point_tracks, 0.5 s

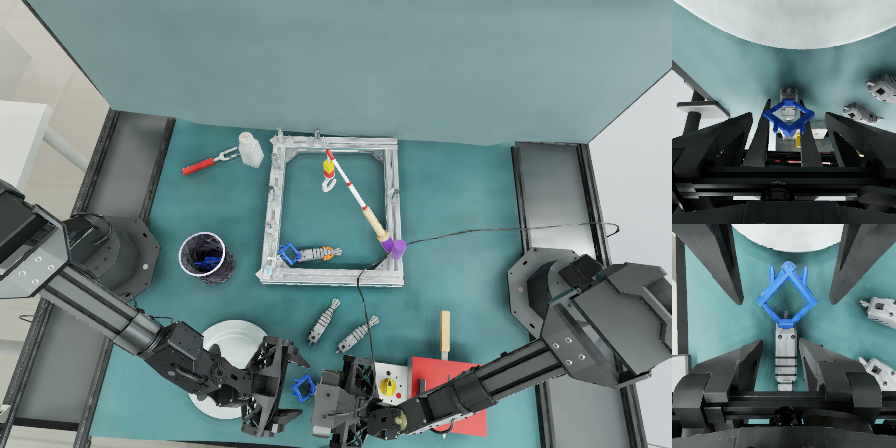R -22 326 715, -63 17 76, 16 -93 34, 36. L -70 300 684, 54 40 74, 18 -92 36, 71. Camera 802, 1 -36 -93
0: (367.7, 406.9, 0.623)
1: (321.9, 410.1, 0.705)
2: (327.0, 378.6, 0.724)
10: (251.3, 382.4, 0.596)
11: (303.0, 361.8, 0.701)
12: (292.4, 414.9, 0.668)

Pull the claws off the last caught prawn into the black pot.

0: (362.7, 404.1, 0.630)
1: (317.6, 407.3, 0.712)
2: (323.1, 375.8, 0.731)
10: (259.2, 383.2, 0.608)
11: (308.7, 362.6, 0.713)
12: (298.8, 415.3, 0.680)
